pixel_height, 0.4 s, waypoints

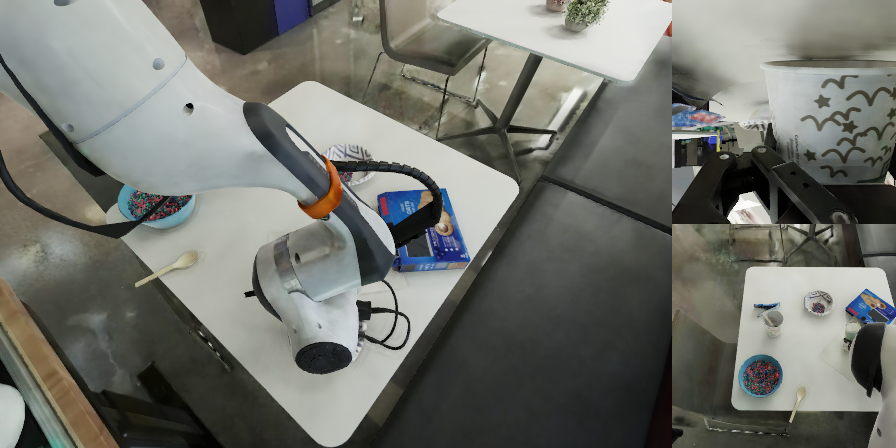R -13 587 390, 2 49 87, -100 -2 3, 72. Camera 650, -1 82 57, 100 1 0

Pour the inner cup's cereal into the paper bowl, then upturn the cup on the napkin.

R331234054498501498500
